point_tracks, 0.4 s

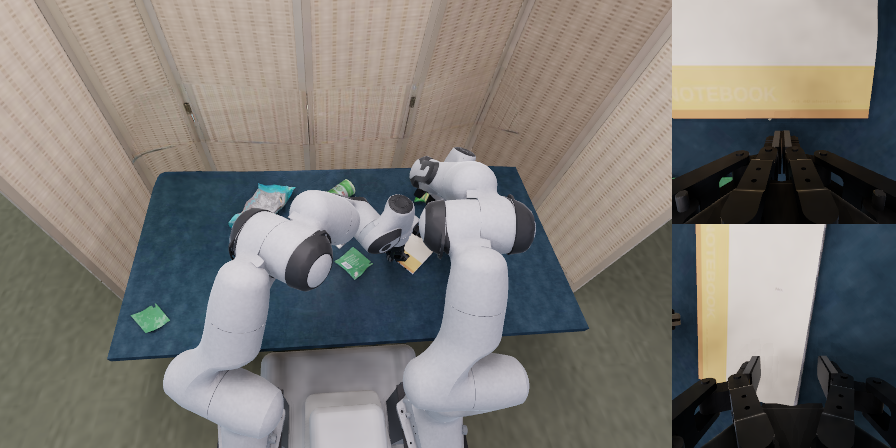R 317 21 1343, -24 74 63, 55 -43 72, 51. L 190 113 1286, 4 51 86, 72 57 -38, 1. Camera 1165, 2 -56 -83
0: (437.2, 204.0, 1.268)
1: (419.7, 234.1, 1.317)
2: (427.1, 225.5, 1.368)
10: (394.0, 240.2, 1.183)
11: (393.3, 258.5, 1.282)
12: (388.5, 254.7, 1.290)

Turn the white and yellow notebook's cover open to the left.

0: (436.9, 203.4, 1.268)
1: (419.3, 233.4, 1.317)
2: (426.7, 224.8, 1.368)
10: (394.0, 239.8, 1.184)
11: (393.2, 258.0, 1.283)
12: (388.7, 254.5, 1.291)
